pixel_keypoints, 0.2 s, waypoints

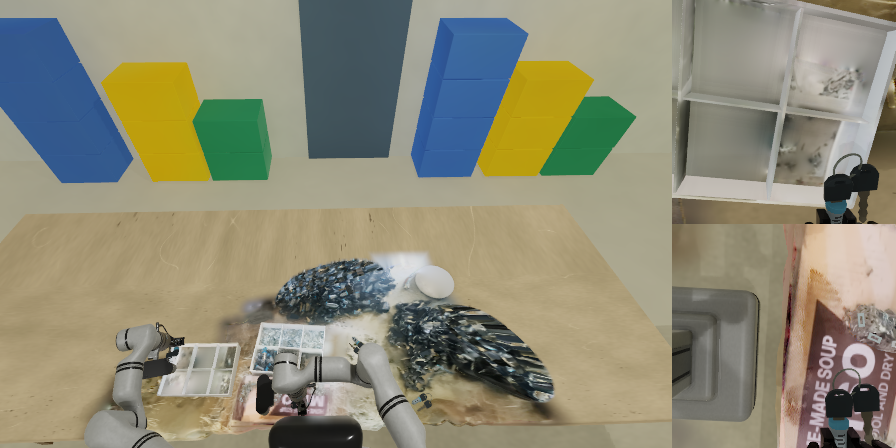R -103 577 1024, 6 68 73, -13 -72 68, 13. L -573 430 1145, -11 39 92, -98 9 -15, 13. Camera 1208, 1 -68 -73

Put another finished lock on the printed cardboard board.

R463752503469772507468763499 L330677504340680505346678503
